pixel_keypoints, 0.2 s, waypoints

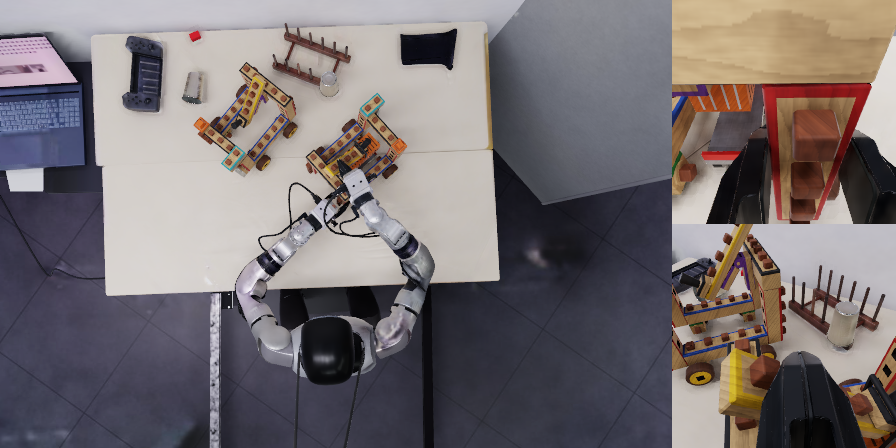R 11 -154 1257, -50 -81 30, 85 -52 2, 0. L 24 -77 1386, 72 -62 30, 66 75 -4, 31. Camera 1505, 0 -5 -100

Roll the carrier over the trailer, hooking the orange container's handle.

R529467498502414498509408498 L478499501511463501506455500
